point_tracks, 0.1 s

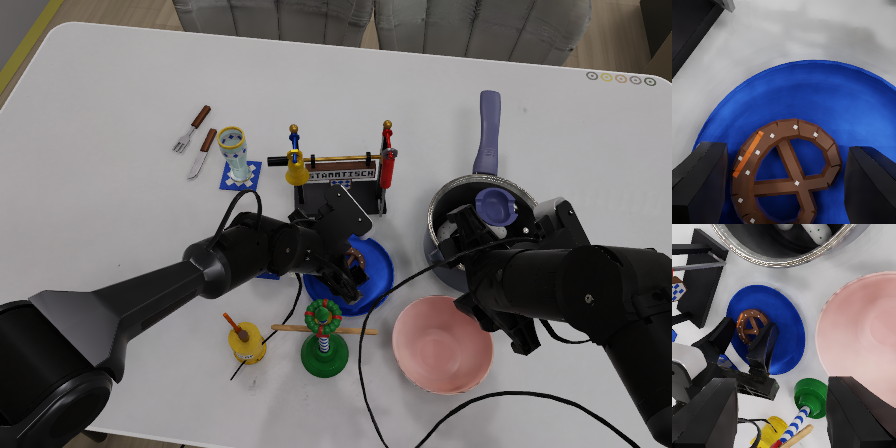R 131 60 550, -29 8 95, 46 89 7, 41. L 15 53 746, 43 15 89, 54 74 -39, 56. Camera 698, 0 -50 -87
0: (526.2, 282.1, 0.436)
1: (442.9, 253.9, 0.548)
2: (467.2, 302.6, 0.552)
10: (307.1, 251.2, 0.640)
11: (360.0, 279.6, 0.732)
12: (332.0, 240.3, 0.761)

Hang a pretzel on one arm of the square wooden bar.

0: (527.0, 260.6, 0.444)
1: (451.4, 236.6, 0.561)
2: (489.2, 285.7, 0.564)
10: (307.1, 251.2, 0.640)
11: (352.3, 268.7, 0.740)
12: (339.3, 250.5, 0.753)
